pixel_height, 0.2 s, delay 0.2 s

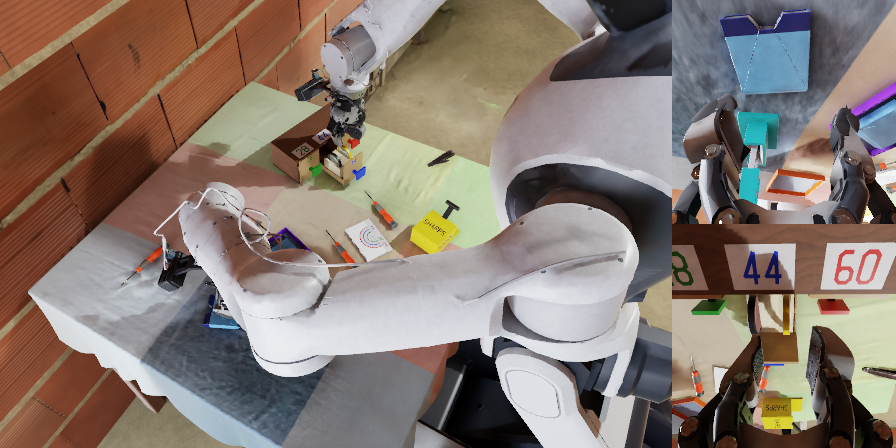R 21 873 900, -5 100 4, 70 0 72, 40. L -192 914 507, -1 100 0, 13 0 99, 75. Camera 969, 0 80 60, 100 0 0

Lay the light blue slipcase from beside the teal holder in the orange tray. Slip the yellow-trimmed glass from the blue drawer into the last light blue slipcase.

R345139097500500500501 L233300055500493500499
